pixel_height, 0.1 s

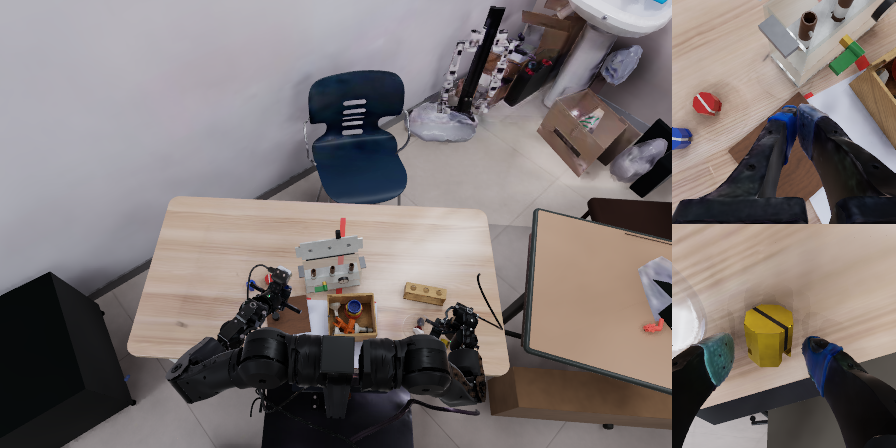R 346 1297 324, -6 99 -9, 87 1 -49, 44. L -134 1159 451, 35 71 62, 87 0 -49, 0. Camera 1324, 1 86 50, 100 -1 0

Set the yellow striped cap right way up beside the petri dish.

R445342028486501507501 L288288165500500500500
